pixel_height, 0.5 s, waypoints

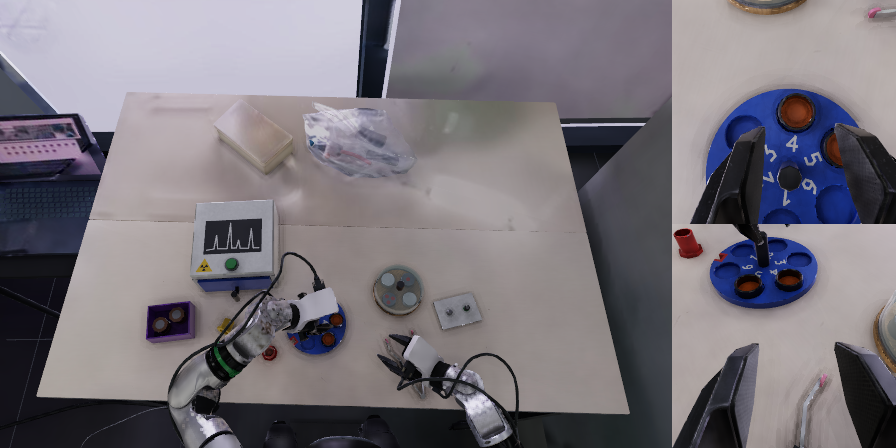R 109 923 168, -76 42 50, 56 2 83, 42. L -17 919 229, 60 78 19, 30 -1 -95, 38. Camera 985, 0 90 43, 100 0 0

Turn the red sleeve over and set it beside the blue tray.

R388347062500500500501 L262348056516476464499
